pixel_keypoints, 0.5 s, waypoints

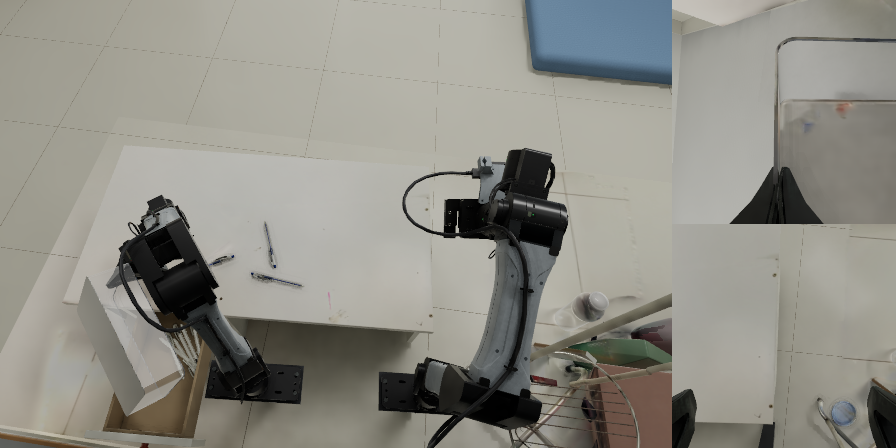R 260 -8 776, 1 -2 100, 100 3 -1, 98. L -491 130 916, -81 58 -2, 57 79 -21, 2. Camera 1258, 1 -46 -89

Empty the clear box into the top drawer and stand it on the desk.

R662494500 L323540493279592491275582490
